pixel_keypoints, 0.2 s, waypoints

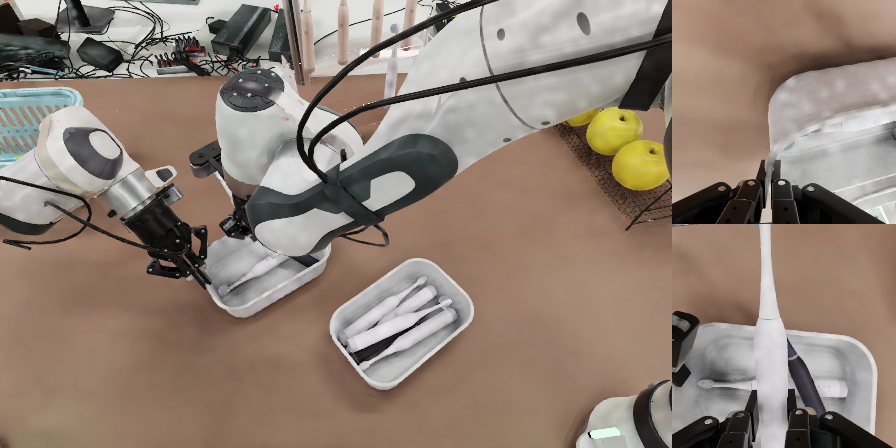R -139 10 780, -14 45 88, 74 -54 39, 24. L -245 103 800, 53 77 35, 79 -60 11, 7. Camera 769, 0 -59 -80

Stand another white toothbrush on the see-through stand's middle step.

R426456483423515489432505477 L326509500373578499365588500
